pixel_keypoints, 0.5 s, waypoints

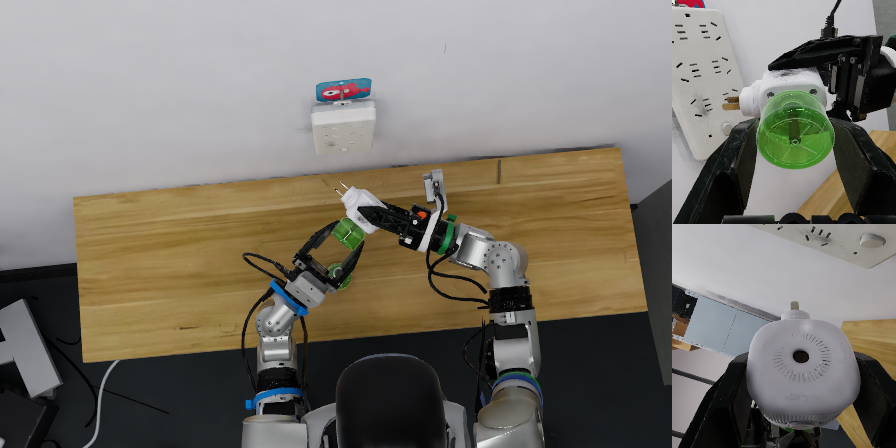R 44 -23 1281, -93 -35 1, 7 -15 99, 55. L 16 19 1287, 64 -75 -16, 77 63 13, 45. Camera 1481, 0 -22 -97

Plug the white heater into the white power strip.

R605519500530481516530476484 L460608499522527514500510485
